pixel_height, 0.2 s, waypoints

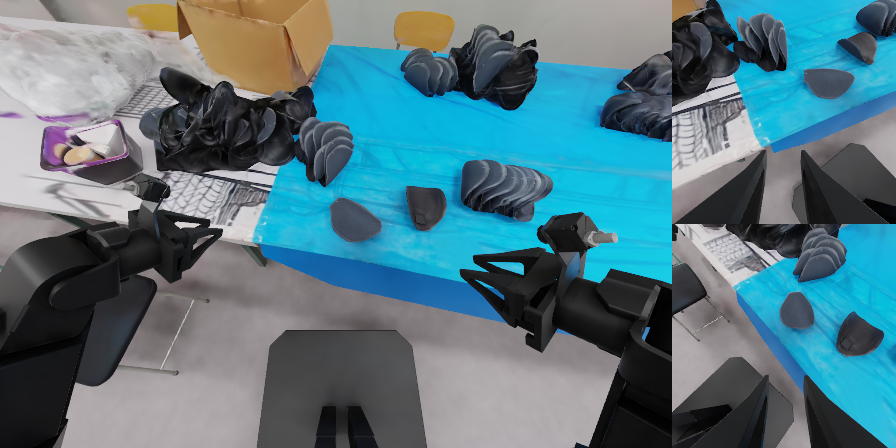R 192 297 100, -51 62 60, 76 1 64, 29. L -216 342 184, 45 62 65, 82 0 -57, 29. Base. Camera 569, 0 87 50, 100 0 0

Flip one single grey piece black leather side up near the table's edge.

R476269271500500500501 L210229227500500500501 B510498503
